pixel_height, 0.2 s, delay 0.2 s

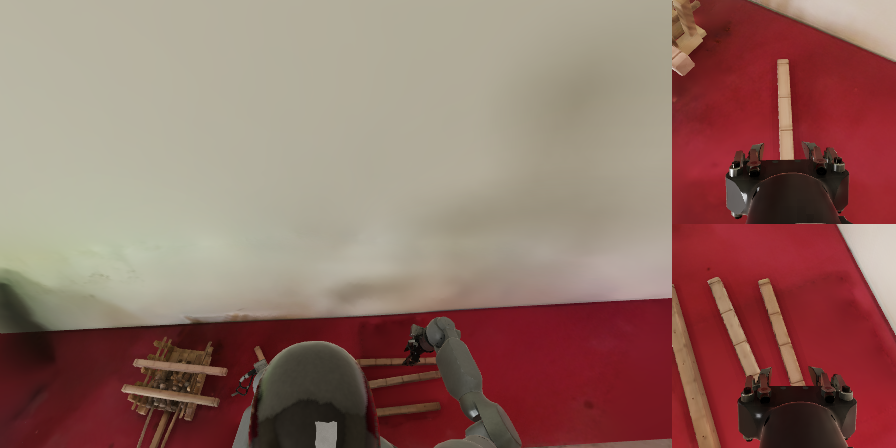R 226 1425 575, -31 95 10, 29 0 96, 55. L -307 1426 485, -19 92 33, 86 -1 51, 55. Camera 1504, -3 74 68, 100 4 0

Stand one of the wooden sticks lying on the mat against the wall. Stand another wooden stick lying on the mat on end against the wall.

R403357069497484490499 L271382069489500495499
